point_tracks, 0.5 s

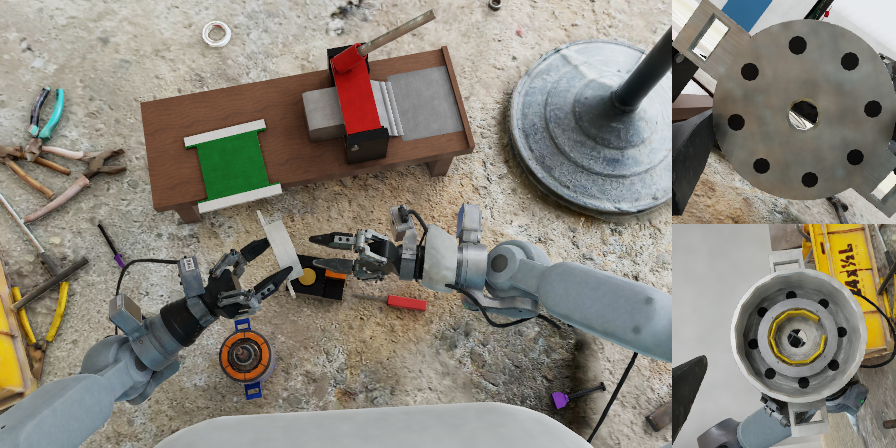R -35 39 955, -99 -10 7, 3 37 93, 101. L -78 41 957, 82 -57 -3, 31 49 -82, 86. Camera 1197, 0 -29 -96
0: (395.2, 259.8, 0.947)
1: (308.9, 236.6, 0.899)
2: (314.0, 264.2, 1.011)
10: (213.7, 300.4, 0.961)
11: (291.0, 273.0, 0.914)
12: (273.0, 234.5, 1.000)

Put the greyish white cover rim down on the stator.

0: (400.6, 273.6, 0.935)
1: (308.8, 270.9, 0.892)
2: (323.2, 267.6, 1.012)
10: (189.3, 318.6, 0.912)
11: (275.9, 289.4, 0.922)
12: (257.1, 266.0, 0.970)
